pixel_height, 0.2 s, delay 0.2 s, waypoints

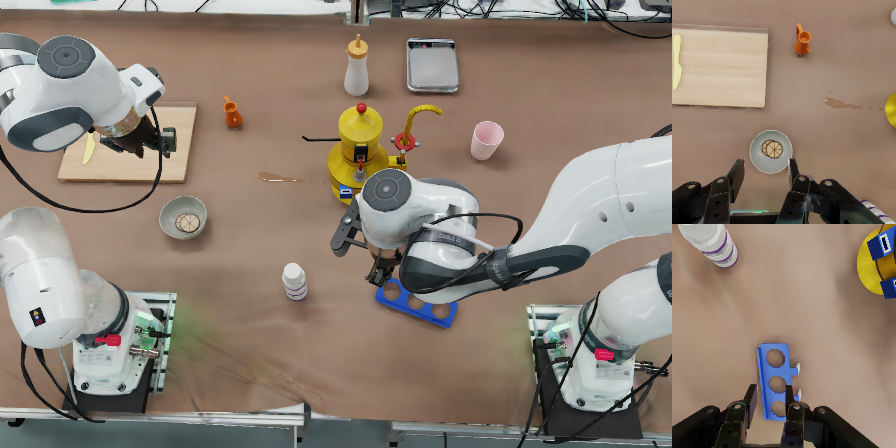R 106 979 380, 9 99 5, 44 -9 89, 30. L -368 853 576, -1 97 23, 100 1 3, 46. Camera 1158, -1 90 44, 100 1 0

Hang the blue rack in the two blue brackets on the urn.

R404289129516496497501 L154151308501500499500
